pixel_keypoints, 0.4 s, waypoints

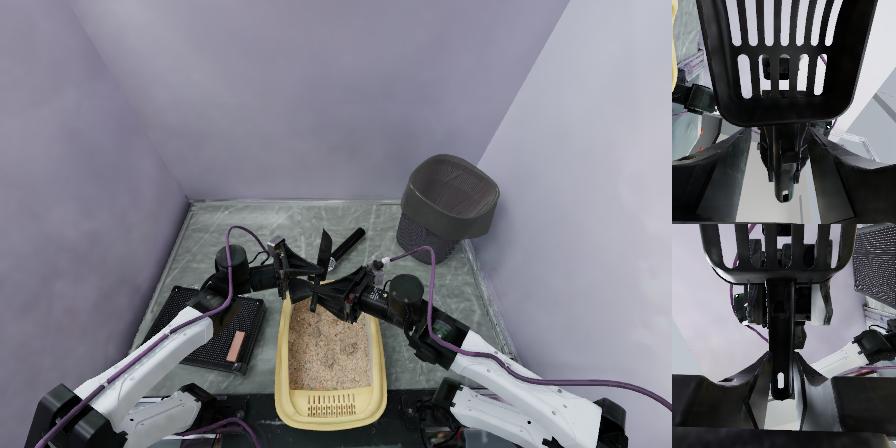R -35 144 561, -87 -27 42, -1 84 54, 22. L -42 124 603, 95 -13 27, 3 -85 -52, 55. Camera 858, 3 -63 -78

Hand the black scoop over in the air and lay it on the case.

R536637498483597509484607488 L428597502481575525482585478
